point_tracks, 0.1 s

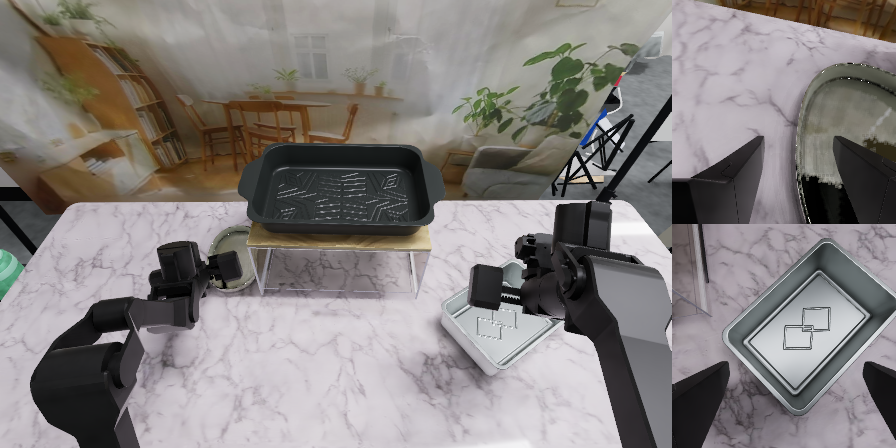R 295 121 582, 12 23 96, 97 16 -16, 84. L -309 92 851, -14 -27 95, 97 -24 7, 44. Camera 721, -1 -68 -73
0: (554.3, 295.8, 0.467)
1: (486.1, 293.0, 0.591)
2: (554.2, 305.4, 0.574)
10: (191.6, 285.1, 0.737)
11: (217.5, 259.8, 0.853)
12: (190.6, 266.6, 0.849)

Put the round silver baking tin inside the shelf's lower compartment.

0: (554.3, 295.8, 0.467)
1: (485.7, 292.9, 0.591)
2: (554.6, 305.5, 0.574)
10: (193.6, 289.2, 0.750)
11: (219.3, 263.5, 0.866)
12: (192.2, 270.4, 0.862)
